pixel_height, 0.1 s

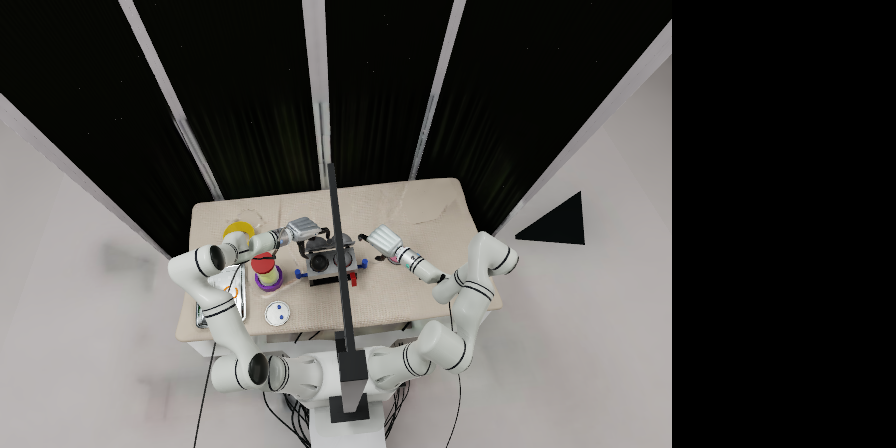R 96 1136 567, -52 85 4, -66 -42 62, 75, tips -21 76 136, -33 137 151, -43 76 115, -55 77 96, -72 81 90. L -87 1115 565, 43 85 -30, 69 -9 72, 90, tips 15 69 140, 28 143 154, 28 82 89, 43 83 79, 60 85 70. Camera 1340, -2 86 51, 100 2 0

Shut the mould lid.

R370249204500500500507t500501499i500500500 L318256217506500498499t500500500i500500500
